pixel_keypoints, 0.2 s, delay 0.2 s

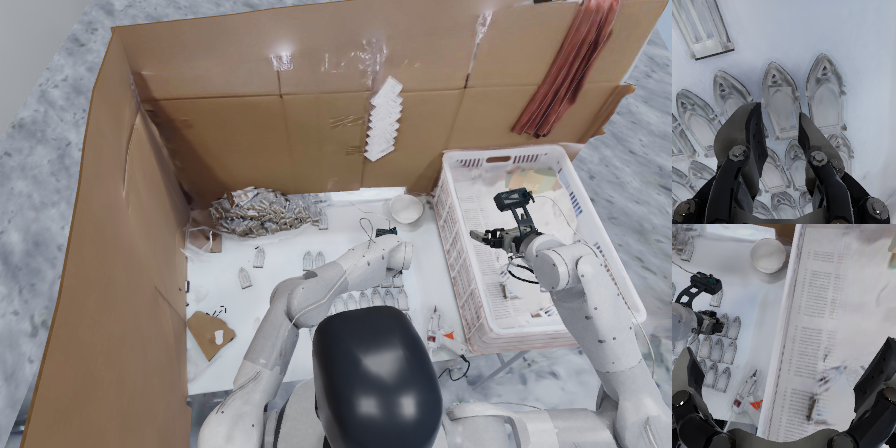R 389 7 989, -21 -31 93, 97 -21 15, 126. L 162 159 1309, 5 32 95, 99 10 -8, 25. Camera 1214, -1 -56 -83

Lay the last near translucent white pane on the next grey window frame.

L548551452562567455529561458
